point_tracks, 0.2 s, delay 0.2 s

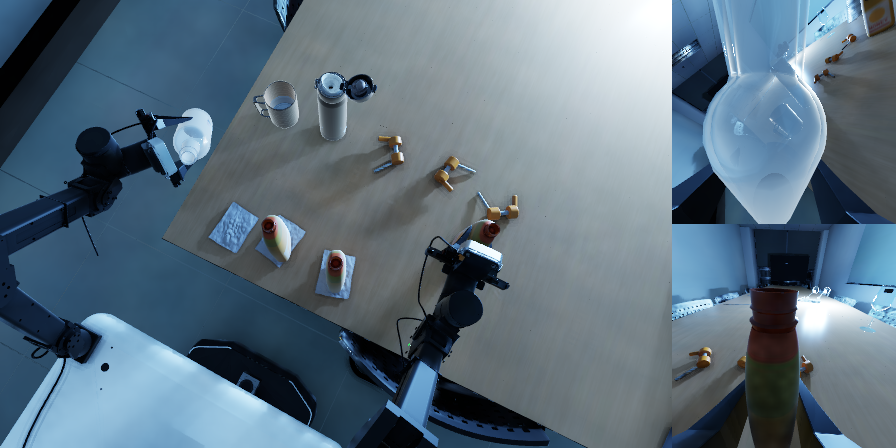R 294 25 851, 43 -85 31, 90 43 -9, 38. L -303 -187 883, 88 -41 23, 26 83 50, 72. Camera 973, 0 -23 -97
0: (458.9, 288.4, 0.813)
1: (465.6, 230.3, 0.853)
2: (491.7, 242.4, 0.848)
10: (138.5, 157.6, 0.855)
11: (203.2, 156.2, 0.906)
12: (184.7, 115.9, 0.860)

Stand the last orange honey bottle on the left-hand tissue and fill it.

0: (458.0, 284.4, 0.776)
1: (474.8, 227.6, 0.812)
2: (484.3, 232.0, 0.810)
10: (138.4, 157.6, 0.855)
11: (199.0, 147.5, 0.895)
12: (188.8, 125.2, 0.870)
